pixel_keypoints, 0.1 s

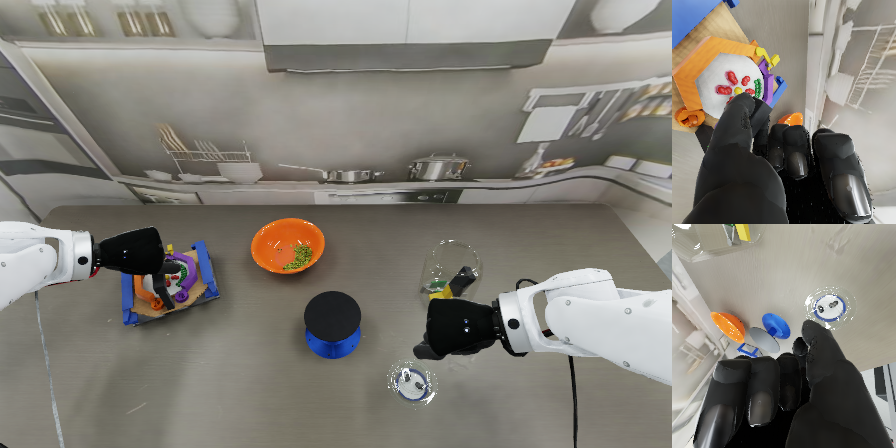R 164 210 601, 0 71 70, 94 24 -25, 0, tips -6 -139 170, -11 -153 162, -13 -137 112, 1 -131 102, 13 -132 90. L -359 87 738, -11 44 89, 92 -30 26, 18, tips 5 134 181, 1 168 179, 2 139 117, 13 138 106, 27 128 86. Camera 696, -1 -71 -70

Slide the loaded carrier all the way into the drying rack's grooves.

R613630500592685500604691500t500500500i500500500r500500500 L303526507331558505317564508t499500500i500500500r500500500
